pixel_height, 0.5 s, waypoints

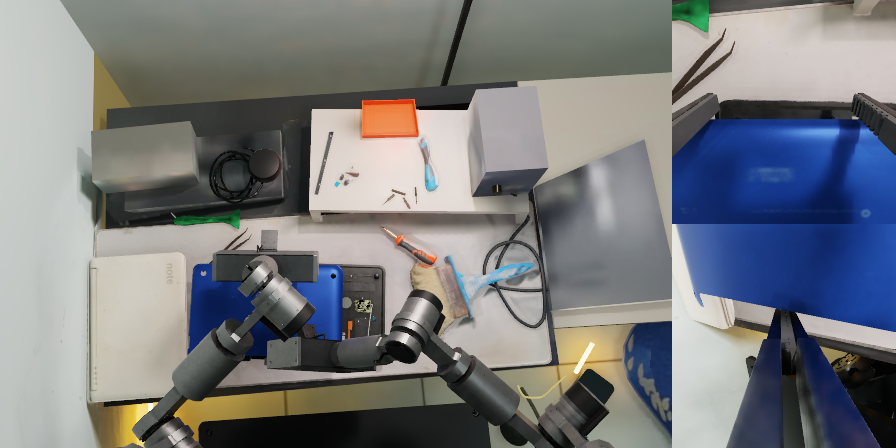R -113 1248 91, -66 75 -1, 75 66 0, 0. L -113 1247 272, 0 95 30, 100 1 -1, 92. Camera 1310, 0 97 26, 100 0 0

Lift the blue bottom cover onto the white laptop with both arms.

R255362062500499501500 L256261060495498501500
